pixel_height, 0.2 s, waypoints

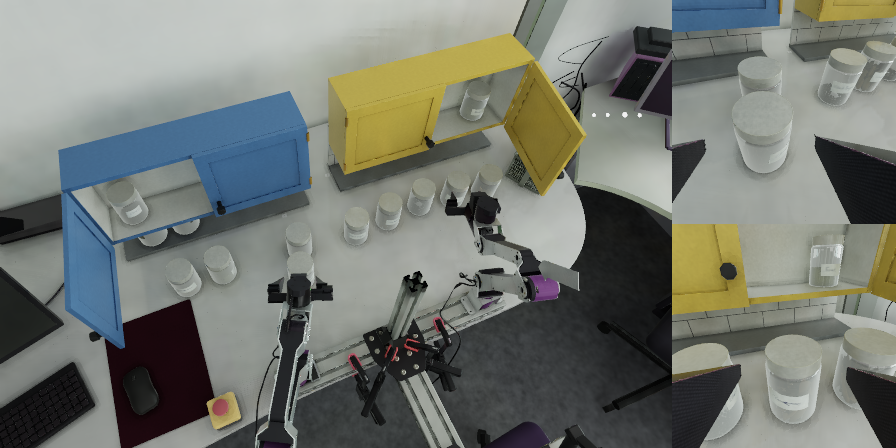R 427 1128 824, -3 33 94, 100 0 3, 87. L -92 1125 519, -2 58 82, 100 -1 3, 87. Camera 1273, 1 85 53, 100 -1 0

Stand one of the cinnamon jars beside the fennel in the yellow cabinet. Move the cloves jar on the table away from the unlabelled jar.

R464191130500501500501 L299277130500499501501
